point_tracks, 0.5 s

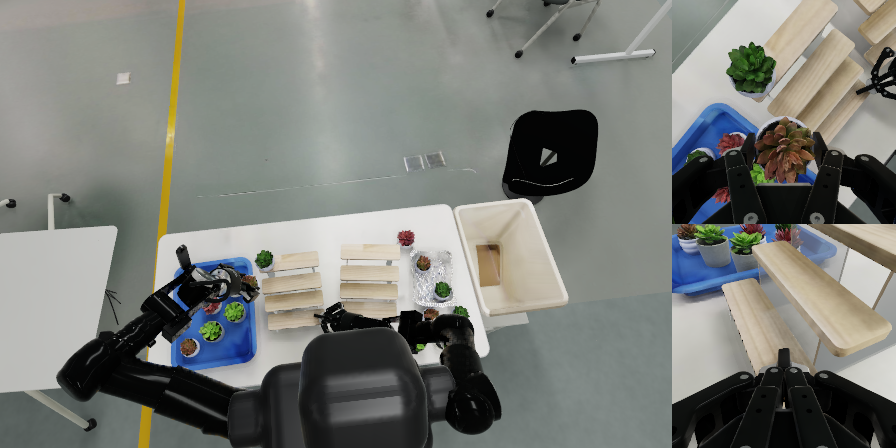R -62 318 1271, -82 -5 57, 32 -87 39, 0. L -258 177 1105, 25 17 95, 73 62 -30, 59. Camera 1356, -1 -41 -91
0: (347.0, 323.5, 1.202)
1: (316.8, 319.3, 1.267)
2: (318.8, 313.7, 1.275)
10: (228.3, 282.6, 0.991)
11: (258.4, 292.1, 1.093)
12: (241.0, 274.5, 1.117)

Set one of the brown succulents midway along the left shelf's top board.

0: (347.2, 324.1, 1.203)
1: (317.1, 320.0, 1.268)
2: (319.1, 314.4, 1.276)
10: (254.9, 267.0, 0.989)
11: (281.0, 278.7, 1.092)
12: (267.4, 262.1, 1.114)
